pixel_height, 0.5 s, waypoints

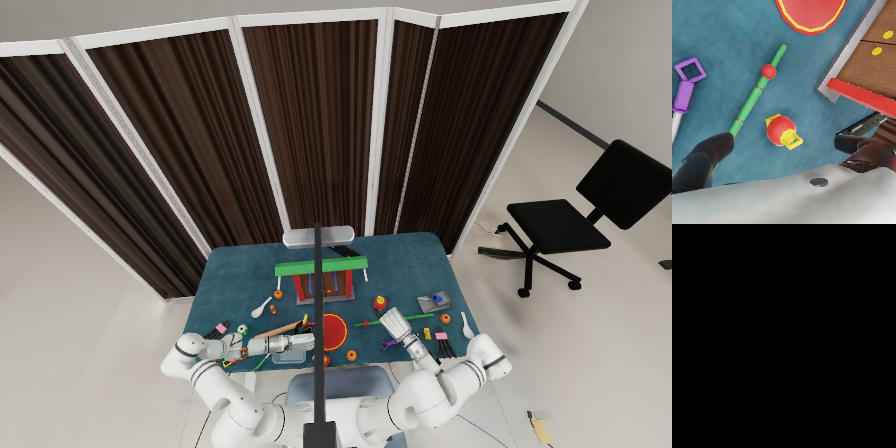R 158 1051 450, -26 84 47, -60 -53 60, 80, tips -1 84 130, -8 150 138, -14 82 80, -29 82 69, -48 84 66. L -146 1072 437, 11 54 83, 96 14 -22, 65, tips -2 85 124, 12 141 140, 14 82 76, 29 81 63, 47 85 58. Camera 1255, -3 73 69, 100 4 0

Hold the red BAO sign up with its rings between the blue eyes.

R389319201497505502506t500501500i500500500 L317333173524524520455t500499501i500499500
